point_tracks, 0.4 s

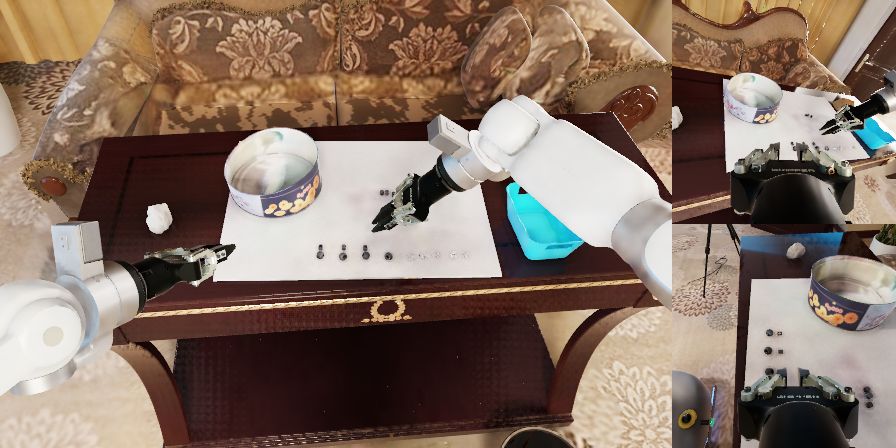R 73 3 937, -62 46 63, 6 -77 63, 16. L -164 35 760, 47 -22 86, 88 -1 -48, 24. Camera 765, 0 -66 -75
0: (425.0, 192.0, 0.862)
1: (376.1, 233.3, 0.926)
2: (376.4, 217.8, 0.948)
10: (162.1, 273.0, 0.657)
11: (235.7, 248.2, 0.750)
12: (212.4, 247.7, 0.771)

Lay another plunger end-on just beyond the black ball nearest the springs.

0: (442.1, 194.6, 0.871)
1: (384.3, 219.7, 0.941)
2: (388.9, 205.2, 0.961)
10: (162.2, 273.0, 0.657)
11: (235.9, 248.1, 0.749)
12: (212.1, 247.6, 0.771)
